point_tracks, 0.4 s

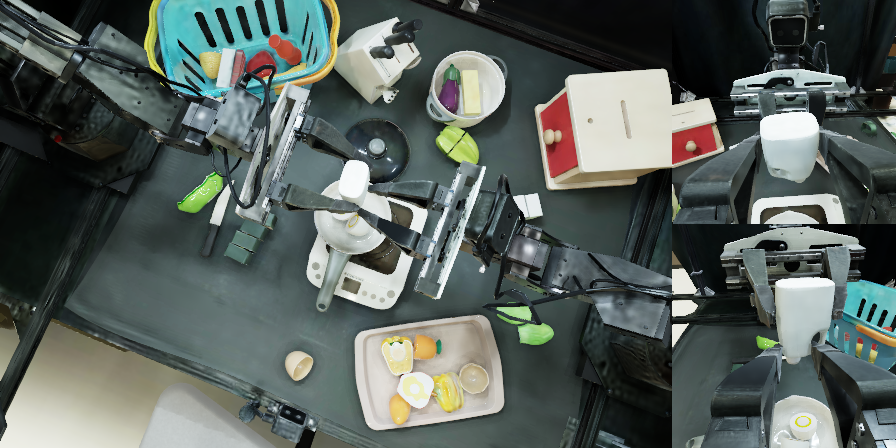R 39 -25 488, -93 -35 14, 37 -92 14, 21. L 22 -41 464, 94 34 -7, -35 93 -14, 39. Camera 706, 1 -15 -99
0: (473.3, 239.8, 0.472)
1: (364.2, 218.7, 0.485)
2: (377.1, 185.7, 0.491)
10: (253.6, 149.0, 0.472)
11: (347.2, 211.1, 0.459)
12: (365.9, 160.8, 0.468)

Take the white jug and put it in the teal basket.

0: (472.7, 240.9, 0.472)
1: (361.4, 225.9, 0.485)
2: (378.5, 181.7, 0.492)
10: (253.5, 148.8, 0.471)
11: (353.6, 193.8, 0.461)
12: (359.9, 176.8, 0.464)
